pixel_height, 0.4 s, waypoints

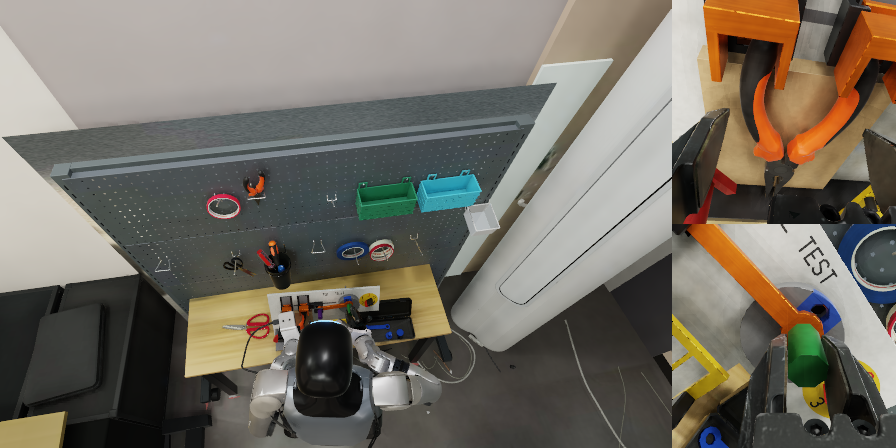R 50 1122 427, -28 33 90, 59 -68 43, 19. L -129 1188 407, -1 60 80, 100 -2 3, 80. Camera 1328, 0 82 57, 100 0 0

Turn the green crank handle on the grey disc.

R348313193497497501488 L296322141502498502499
